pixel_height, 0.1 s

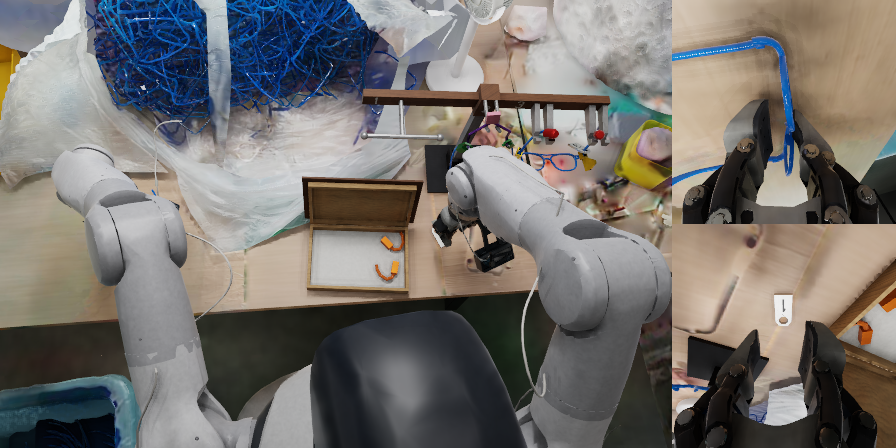R 239 1069 369, 0 100 -3, -90 -2 -43, 36. L -432 1126 356, 1 98 -21, 0 -21 -98, 17. Camera 1144, 0 94 34, 100 0 0

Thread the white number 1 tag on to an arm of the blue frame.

R449232064500500500501 L131245018500500500483
